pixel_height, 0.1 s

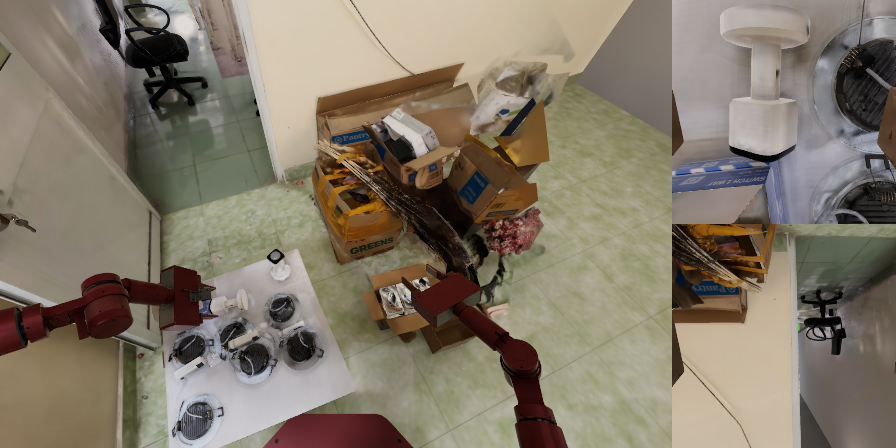R 219 690 311, -43 46 78, -89 -4 -46, 74. L -349 741 256, 30 93 21, 27 13 -95, 70. Base. Camera 874, 0 82 57, 100 0 0

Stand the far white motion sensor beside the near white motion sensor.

R418276184500500500500 L211303133500500500496
